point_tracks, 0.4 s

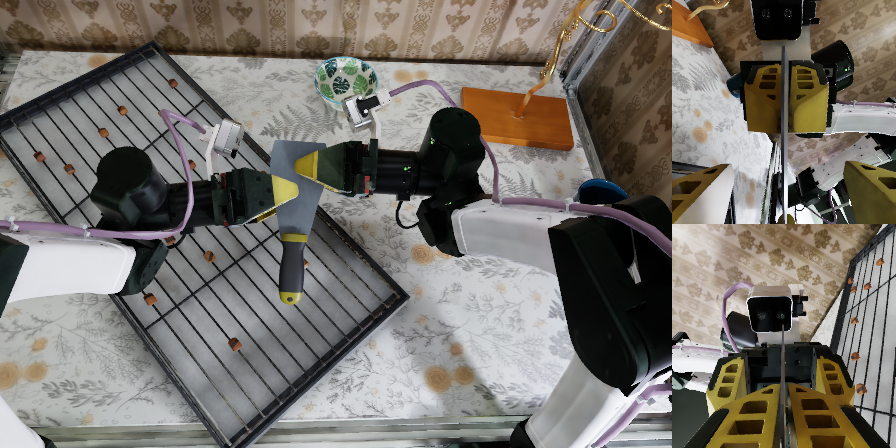R -41 -72 617, -100 -5 -5, -5 2 100, 2. L -60 -38 613, 99 -12 9, 9 -4 -100, 65. Camera 727, 7 -47 -88
0: (397.4, 173.1, 0.623)
1: (303.5, 166.5, 0.606)
2: (303.8, 168.8, 0.628)
10: (192.0, 205.0, 0.603)
11: (288.3, 190.6, 0.571)
12: (289.1, 197.4, 0.656)

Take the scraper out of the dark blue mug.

0: (397.4, 173.7, 0.624)
1: (303.6, 166.9, 0.609)
2: (303.9, 169.1, 0.629)
10: (192.1, 205.1, 0.603)
11: (288.6, 193.2, 0.603)
12: (288.9, 194.7, 0.623)
